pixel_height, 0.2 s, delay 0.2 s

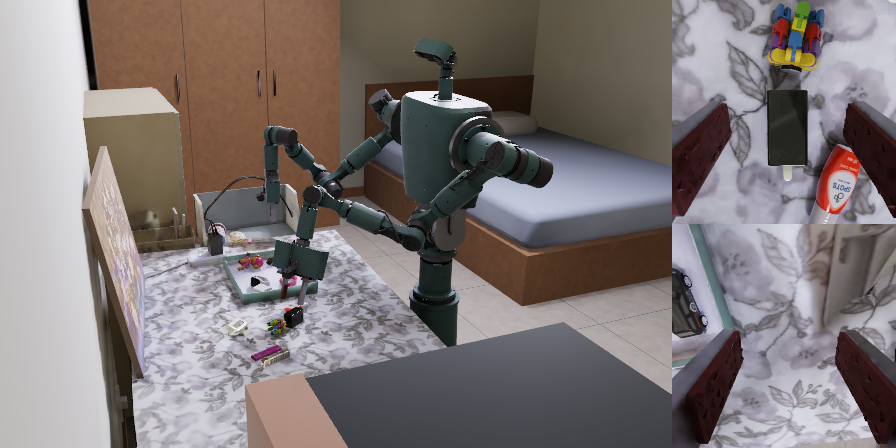R -212 737 2110, 0 100 1, -13 -1 99, 43. L -117 790 1593, -20 94 -29, -81 1 58, 51. Camera 872, 0 34 94, 100 0 0

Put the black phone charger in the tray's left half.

R273215135500500500501 L292299077497499503495
